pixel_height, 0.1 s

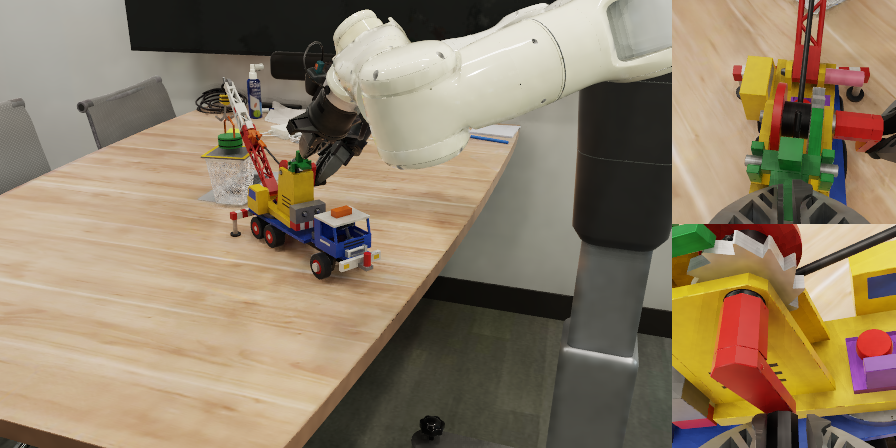R -34 408 1216, -55 64 -53, -50 26 83, 12. L -53 329 1124, -40 76 51, 79 1 61, 3. Camera 529, 0 38 93, 100 1 0

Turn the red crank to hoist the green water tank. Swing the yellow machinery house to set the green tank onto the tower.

R320181121500500500488 L308157196500500500499
